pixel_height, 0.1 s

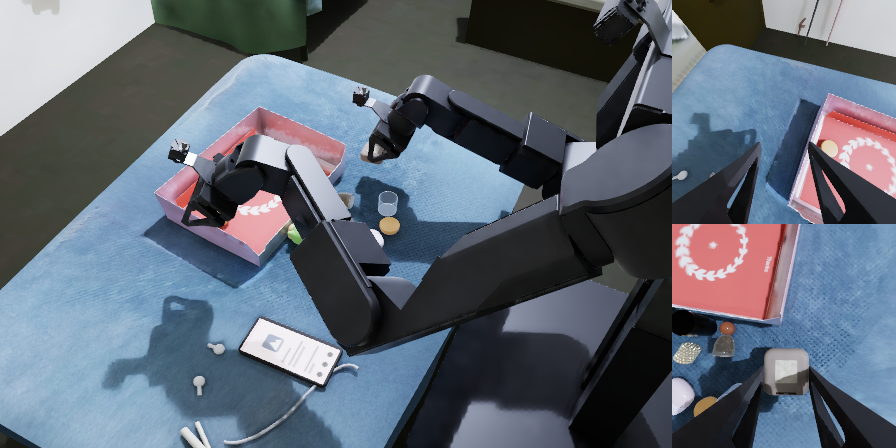R 85 854 966, -43 89 17, 38 0 93, 47. L -235 777 731, -70 71 10, 14 0 99, 54. Camera 928, 0 74 67, 100 0 0

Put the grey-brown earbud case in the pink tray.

R367131120501501503488 L193208152500500500501
